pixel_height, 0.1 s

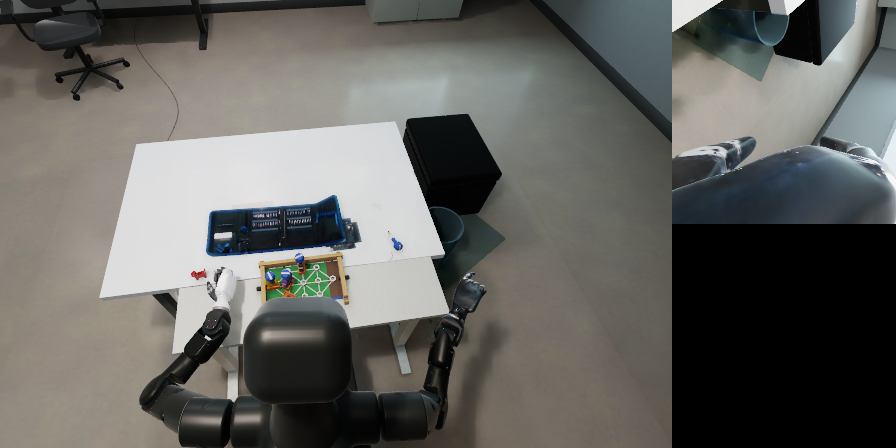R 485 1109 529, 37 59 72, 12 -80 59, 48, tips -34 81 169, -36 148 180, -33 94 115, -52 94 112, -70 99 108. L -410 1144 560, -70 39 60, 61 -11 79, 59, tips 3 81 166, 5 158 179, 14 99 111, 32 102 111, 50 107 111. Camera 1237, 1 82 57, 100 -2 0

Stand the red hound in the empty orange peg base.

R471282128500500500504t500500500i500499500 L211271091499471488505t500500500i500499500l500500500
